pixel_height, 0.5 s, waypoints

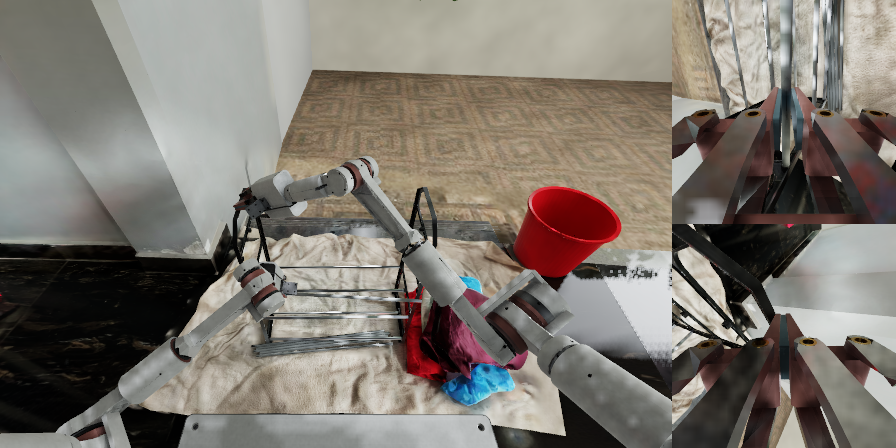R -221 490 550, -71 55 44, -47 -84 29, 0. L -143 732 471, 4 90 43, -6 44 -90, 8. Base. Camera 1051, 0 71 71, 100 0 0

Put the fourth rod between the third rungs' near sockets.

R241206557498500497500 L281293319500500500492 B500500500
